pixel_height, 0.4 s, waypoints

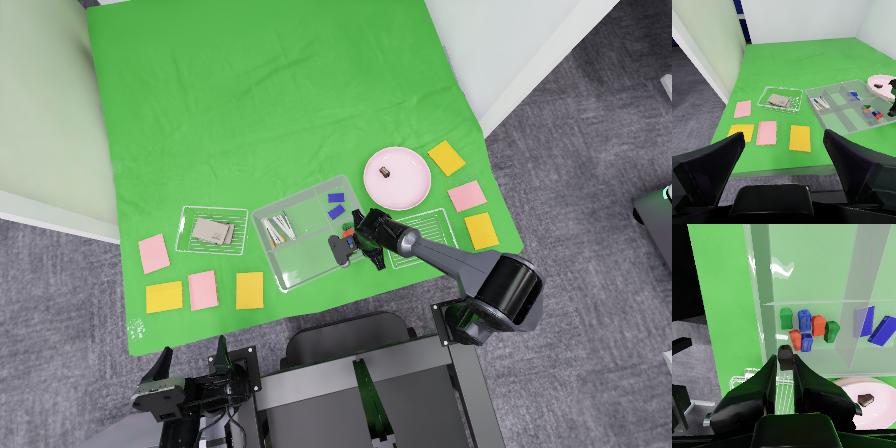R 82 810 127, 1 100 -1, -39 1 92, 19. L -283 632 -107, -18 52 84, 98 3 19, 100. Camera 884, 0 97 22, 100 0 0

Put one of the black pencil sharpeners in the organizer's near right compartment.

R364245050500499501488 L193347252500500500500
